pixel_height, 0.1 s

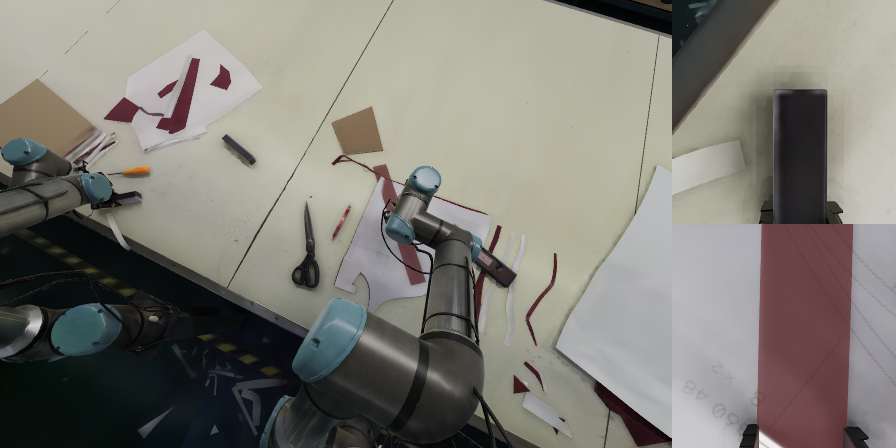R 224 907 308, 0 100 0, -97 0 -24, 52. L -787 901 379, 0 100 0, -23 0 97, 30. Camera 920, 0 95 31, 100 0 0

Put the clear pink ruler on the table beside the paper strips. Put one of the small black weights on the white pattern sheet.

R398220017500500500489 L116200022500500500477
